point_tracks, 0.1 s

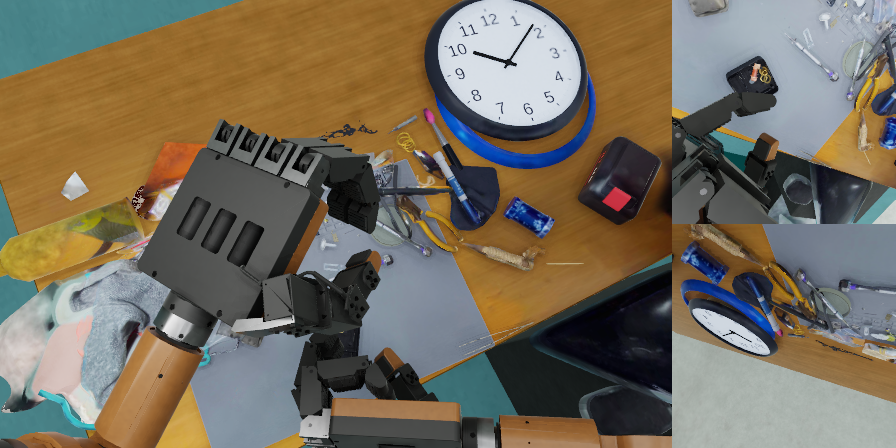R 27 151 667, 3 -63 77, 91 34 25, 48, tips -94 -74 149, -101 -122 151, -78 -140 150, -37 -90 43, -18 -109 36. L 27 10 536, 65 27 71, -8 -91 41, 33, tips -96 78 145, -91 108 145, -68 125 143, -37 90 42, -19 109 35. Camera 760, 10 -30 -95
0: (359.8, 446.0, 0.574)
1: (333.2, 343.1, 0.658)
2: (384.1, 359.1, 0.675)
3: (-0.094, -0.074, 0.149)
4: (-0.101, -0.122, 0.151)
5: (-0.078, -0.140, 0.150)
6: (-0.037, -0.090, 0.043)
7: (-0.018, -0.109, 0.036)
10: (273.5, 195.5, 0.451)
11: (361.7, 209.0, 0.547)
12: (367.2, 259.9, 0.525)
13: (-0.096, 0.078, 0.145)
14: (-0.091, 0.108, 0.145)
15: (-0.068, 0.125, 0.143)
16: (-0.037, 0.090, 0.042)
17: (-0.019, 0.109, 0.035)

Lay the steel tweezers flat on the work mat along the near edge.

0: (360.4, 445.9, 0.572)
1: (338.5, 343.7, 0.658)
2: (381.0, 357.0, 0.671)
3: (-0.094, -0.075, 0.147)
4: (-0.095, -0.113, 0.149)
5: (-0.071, -0.131, 0.148)
6: (-0.038, -0.091, 0.042)
7: (-0.018, -0.109, 0.035)
10: (273.6, 195.3, 0.451)
11: (361.8, 209.3, 0.547)
12: (367.2, 259.4, 0.525)
15: (-0.068, 0.125, 0.142)
16: (-0.037, 0.091, 0.043)
17: (-0.019, 0.110, 0.035)
